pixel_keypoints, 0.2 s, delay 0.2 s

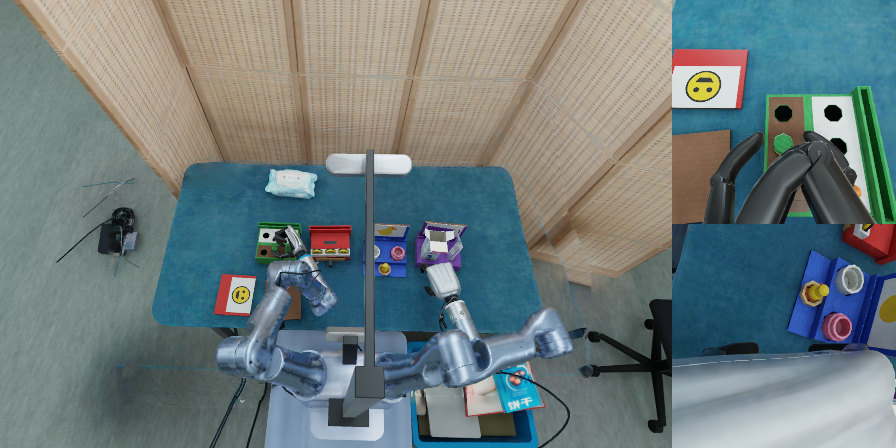R 287 179 1258, -43 18 88, -24 -97 8, 42, tips -10 93 120, -25 126 143, -25 80 84, -39 82 69, -57 80 62. L -218 76 1372, -65 33 69, 5 -88 47, 36, tips 28 92 118, 56 120 141, 46 80 85, 53 84 62, 67 80 48. Camera 1366, 0 -47 -88

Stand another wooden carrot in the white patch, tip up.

R614579500591595500586571500t500500500i500501500r500500500 L458520512439523513438548509t500500500
